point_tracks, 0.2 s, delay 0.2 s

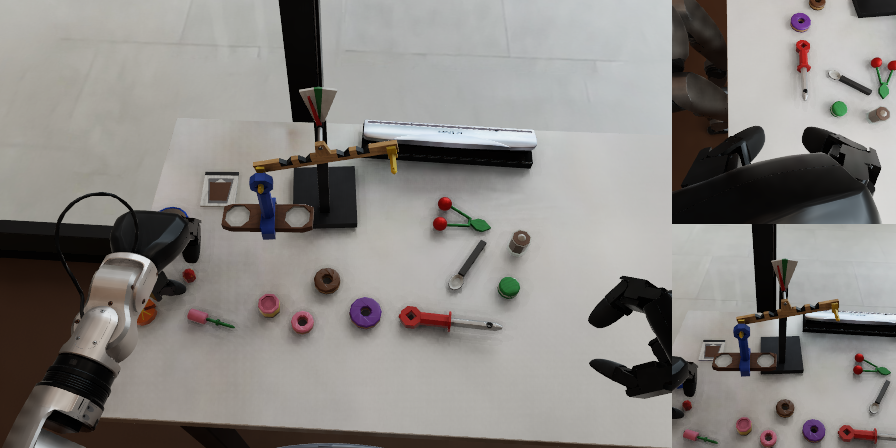R 274 123 600, -55 28 79, 15 -90 42, 34, tips -14 58 126, -15 100 124, -48 37 56. L -200 62 769, 26 54 80, 27 -84 48, 31, tips 23 66 122, 26 104 127, 51 42 48. Camera 709, -1 -50 -86
0: (726.7, 327.0, 0.506)
1: (602.5, 369.0, 0.589)
2: (600.4, 317.8, 0.612)
3: (-0.014, 0.058, 0.126)
4: (-0.015, 0.100, 0.124)
5: (-0.048, 0.037, 0.056)
10: (135.9, 221.5, 0.673)
11: (192.0, 254.5, 0.781)
12: (176.9, 287.9, 0.757)
13: (0.023, 0.066, 0.122)
14: (0.026, 0.104, 0.127)
15: (0.051, 0.042, 0.048)

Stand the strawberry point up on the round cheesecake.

0: (726.4, 327.0, 0.506)
1: (602.2, 367.3, 0.590)
2: (600.3, 319.4, 0.611)
3: (-0.014, 0.057, 0.126)
10: (137.6, 222.8, 0.673)
11: (194.5, 253.7, 0.783)
12: (177.3, 291.4, 0.755)
14: (0.026, 0.103, 0.127)
